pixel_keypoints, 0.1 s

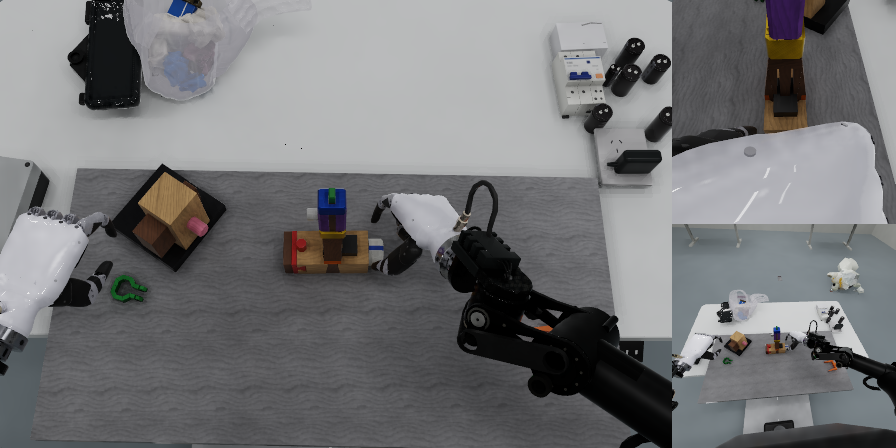R 55 26 934, -76 24 60, 0 -93 37, 59, tips -57 103 188, -61 182 203, -63 120 151, -83 124 141, -103 129 132. L -270 31 813, 56 -4 83, 16 -98 -15, 29, tips 36 113 188, 39 179 198, 43 127 147, 64 131 139, 85 135 132. Camera 977, 0 -36 -93

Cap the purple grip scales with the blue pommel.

R615497500541572499539486501t500501500m500500500 L171559501268510501263574504t500500500i500500500m500500500
